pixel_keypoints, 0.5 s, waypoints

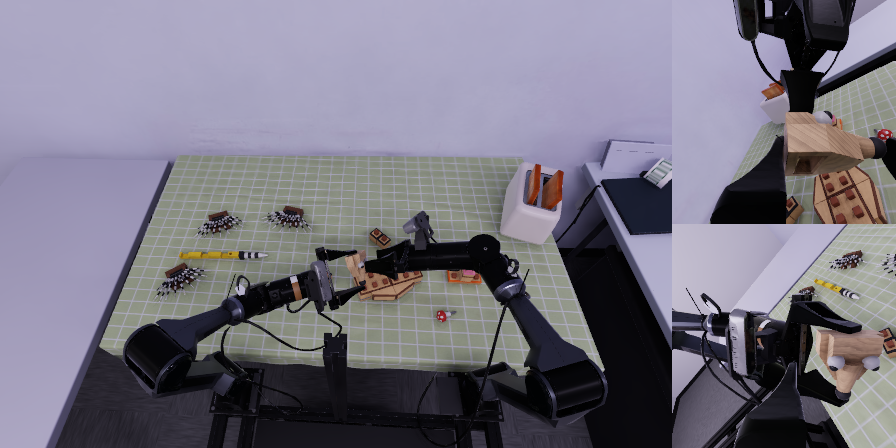R 91 78 819, -90 9 42, 40 -20 90, 81. L 45 107 855, 95 -25 20, 24 97 5, 77. Camera 1016, -2 -57 -82

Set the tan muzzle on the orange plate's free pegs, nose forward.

R595548500532564496547542504 L470589489523585482517549481
